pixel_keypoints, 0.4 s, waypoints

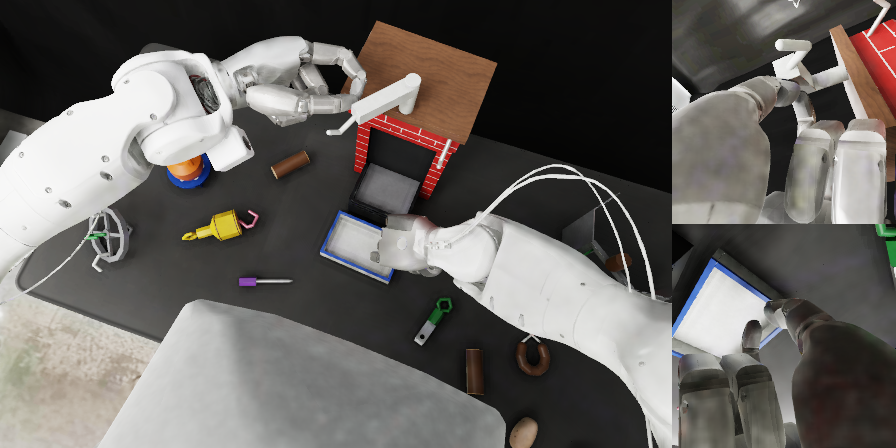R 109 65 845, 8 15 98, 88 45 -14, 12, tips -42 -88 192, -40 -103 191, -22 -78 96, -3 -81 91, 17 -87 82. L 26 -145 533, 91 42 -5, 36 -72 59, 0, tips -34 98 185, -35 103 186, -17 82 97, 2 84 90, 22 86 82. Camera 875, 0 -32 -95

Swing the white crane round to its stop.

R564545500551547500569561500t500500500i500501500 L436291479539334486535351485
